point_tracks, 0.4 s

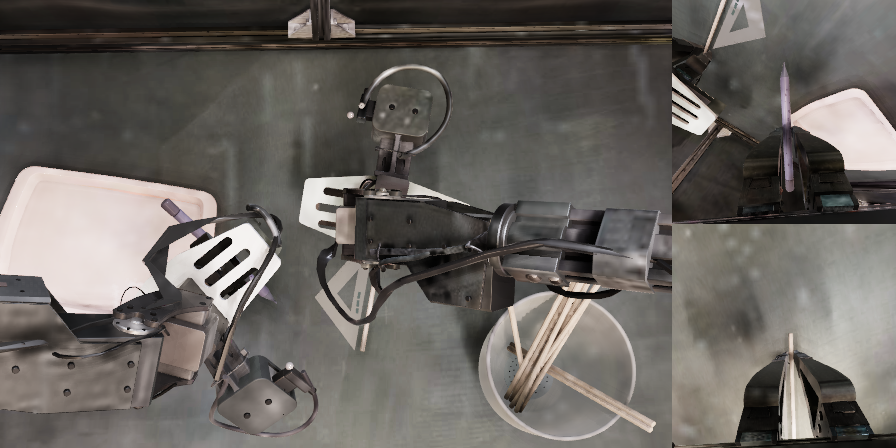R 52 -10 724, 8 -7 99, 98 18 -6, 3. L -104 29 631, 8 -20 98, -77 61 19, 8. Camera 703, 0 -29 -96
0: (386.0, 222.3, 0.605)
1: (375.4, 212.5, 0.725)
2: (397.7, 216.5, 0.723)
10: (181.6, 296.9, 0.514)
11: (209.2, 265.7, 0.634)
12: (232.2, 246.9, 0.628)

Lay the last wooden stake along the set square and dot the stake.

0: (387.0, 223.8, 0.606)
1: (377.9, 214.1, 0.726)
2: (396.9, 217.5, 0.725)
10: (106.6, 242.3, 0.528)
11: (160.8, 255.6, 0.647)
12: (174.2, 238.8, 0.646)
